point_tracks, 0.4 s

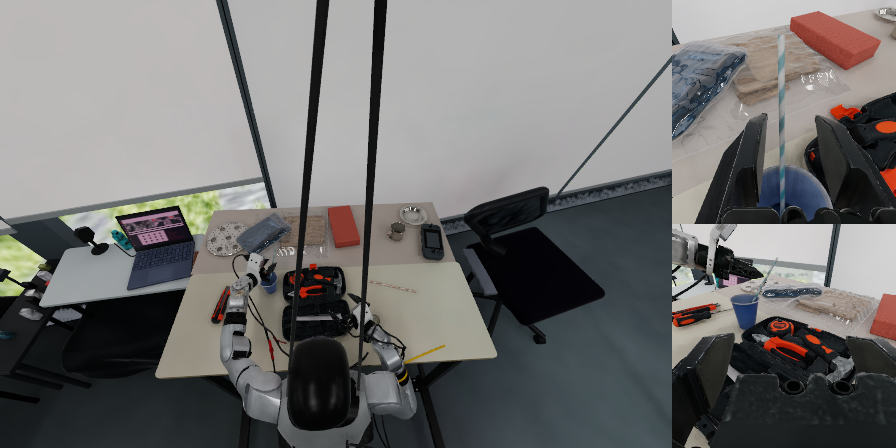R 15 261 873, -70 -45 55, 71 -53 46, 81. L -246 146 1009, 40 -42 81, 90 32 -29, 29. Camera 994, 0 -66 -75
0: (368.9, 328.4, 0.807)
1: (329.6, 314.5, 0.850)
2: (351.3, 293.8, 0.897)
10: (249.6, 281.3, 0.911)
11: (276.3, 264.9, 1.002)
12: (265.5, 260.2, 1.016)

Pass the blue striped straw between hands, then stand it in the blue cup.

0: (368.9, 328.4, 0.807)
1: (329.5, 314.6, 0.850)
2: (351.3, 293.7, 0.897)
10: (249.3, 281.6, 0.909)
11: (276.6, 265.3, 0.998)
12: (264.7, 260.1, 1.014)
